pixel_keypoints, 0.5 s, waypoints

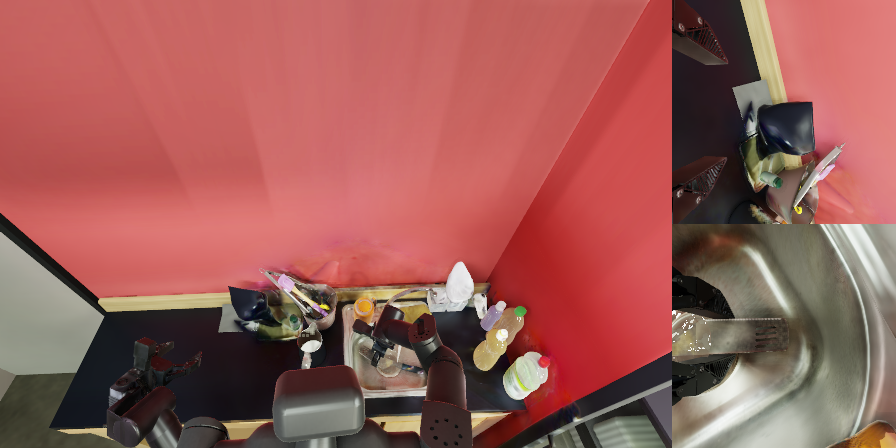R 176 576 1353, -3 72 69, 49 -60 64, 43. L -487 411 1058, 27 -16 95, 95 22 -23, 103. Camera 1286, -3 -68 -73

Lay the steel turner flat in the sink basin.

R544684502540706512542699492
